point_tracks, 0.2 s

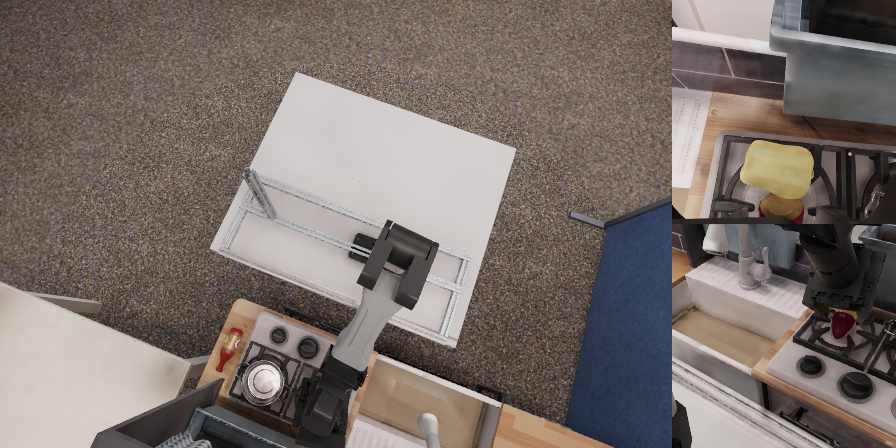R -38 407 921, -24 74 63, -96 -28 -5, 59. Camera 1036, 0 -26 -97
0: (331.9, 375.0, 0.846)
1: (335.9, 405.7, 0.923)
2: (302.9, 396.9, 0.919)

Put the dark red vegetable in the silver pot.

0: (331.8, 374.6, 0.854)
1: (334.8, 403.1, 0.934)
2: (304.6, 394.8, 0.930)
